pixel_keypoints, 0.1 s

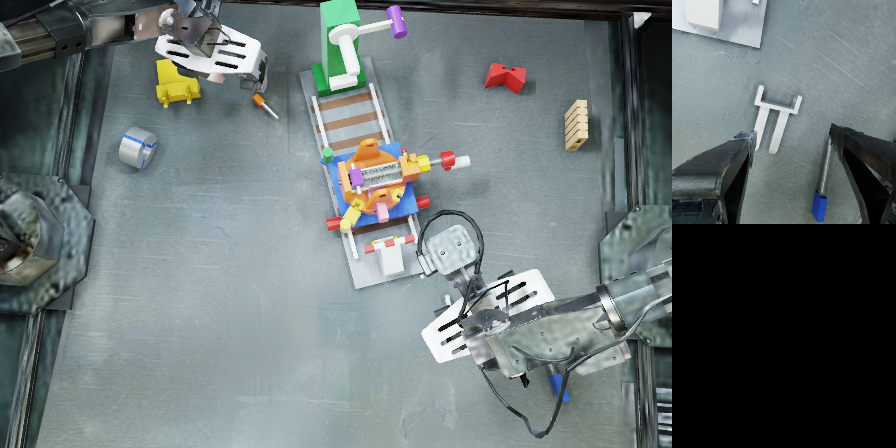R 183 103 847, 7 -11 99, 87 -49 -11, 55. L -140 -208 955, 31 14 94, -90 -27 34, 64. Camera 948, 1 -25 -97

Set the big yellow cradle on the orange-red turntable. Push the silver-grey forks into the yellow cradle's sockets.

R663700514617656509667629511 L349208504356261502411267510
